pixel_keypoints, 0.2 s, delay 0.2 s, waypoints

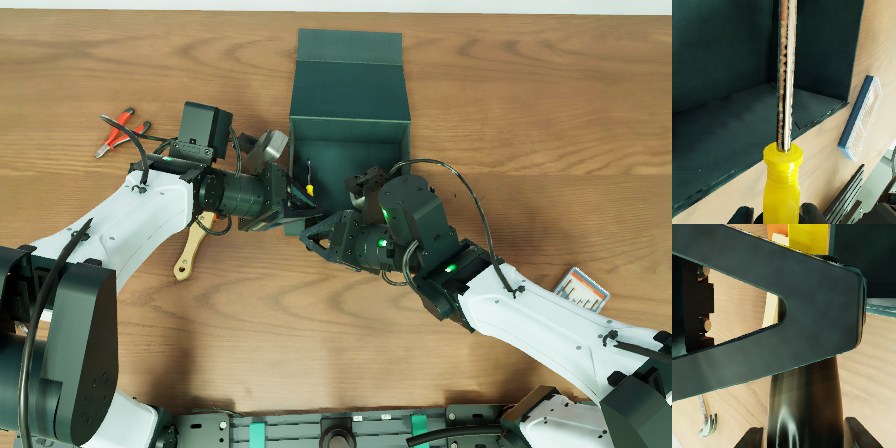R -31 20 694, -84 -6 54, 51 27 82, 23. L -37 -22 710, 82 15 56, 58 -29 -76, 15. Camera 785, 4 -32 -95

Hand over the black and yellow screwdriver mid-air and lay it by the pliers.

R554530499466512489490528511 L397452499479472506471479490
